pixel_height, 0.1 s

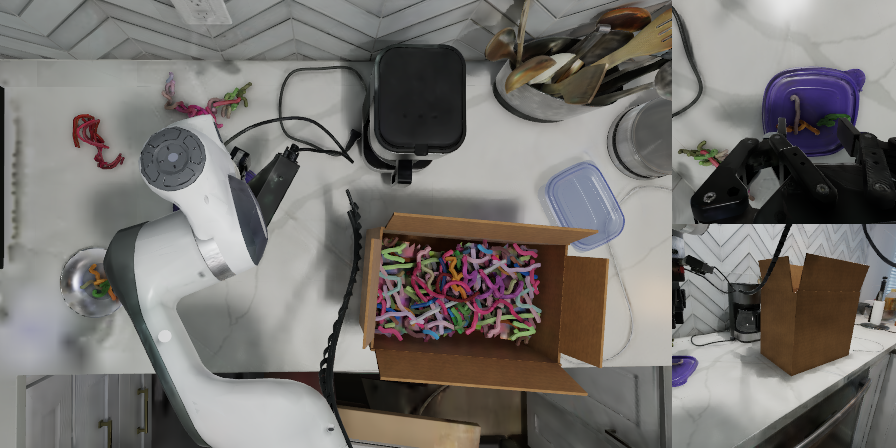R -162 830 77, -1 100 0, -48 -1 -88, 55. Camera 967, 3 100 3, 100 -3 0

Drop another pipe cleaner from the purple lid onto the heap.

R222189121500502499501
